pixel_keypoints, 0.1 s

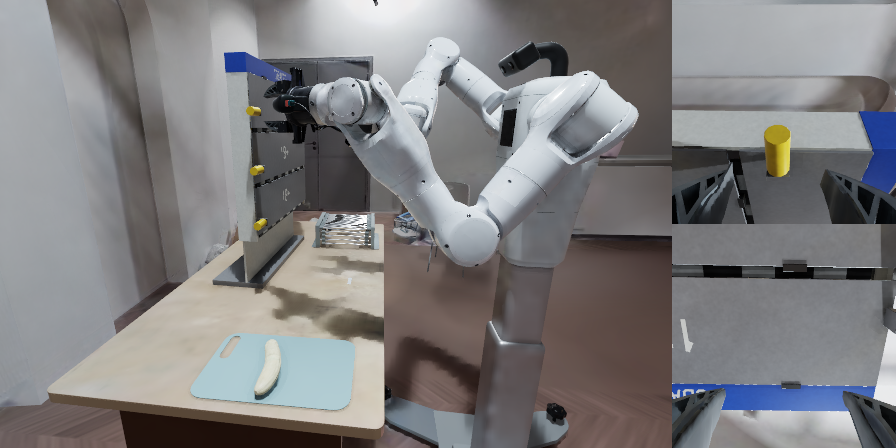R -52 -312 928, -97 -22 11, -17 27 -95, 66. L -147 -258 776, -77 -17 62, 0 -96 -26, 50. Camera 447, 0 -96 -27

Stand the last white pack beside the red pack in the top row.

R524340500484329496477326504 L475328495436303495438357497
